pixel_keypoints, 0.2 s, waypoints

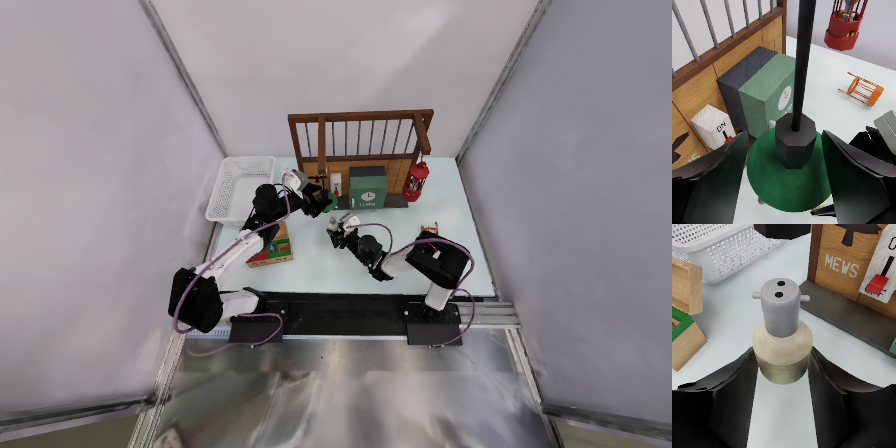R -10 13 942, -65 -65 41, 76 -57 31, 39. L -42 -98 829, 85 -46 26, 53 72 -45, 64. Camera 961, -2 -50 -86

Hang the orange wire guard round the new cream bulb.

R519538500495507506499503493 L457480499497470494482441499
